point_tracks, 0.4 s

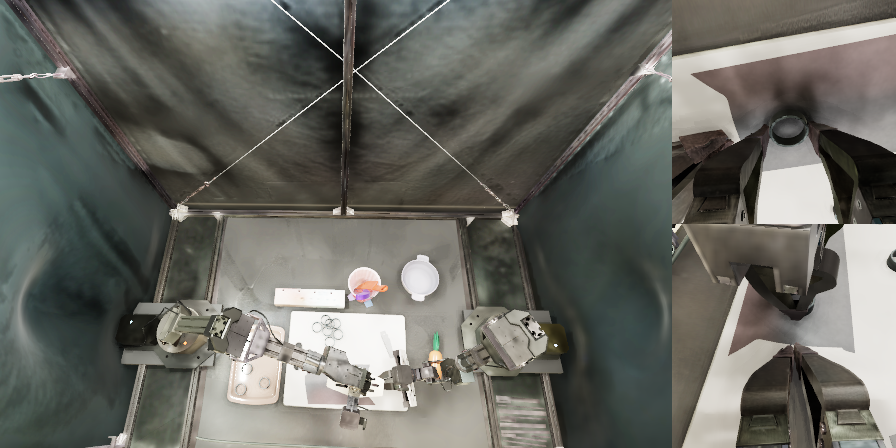R 114 465 1129, -87 32 37, -13 -89 45, 0. L 54 463 1126, -1 44 90, -99 -13 6, 30. Camera 1234, 0 -45 -89
0: (414.1, 376.4, 1.084)
1: (375.8, 387.0, 1.124)
2: (374.6, 379.7, 1.133)
10: (356.6, 379.7, 1.018)
11: (345.8, 381.7, 1.127)
12: (363.0, 384.4, 1.124)

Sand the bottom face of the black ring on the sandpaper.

0: (414.4, 377.0, 1.086)
1: (376.7, 388.0, 1.129)
2: (375.4, 380.7, 1.138)
10: (335.2, 376.6, 1.024)
11: (328.2, 378.8, 1.133)
12: (339.8, 380.7, 1.132)
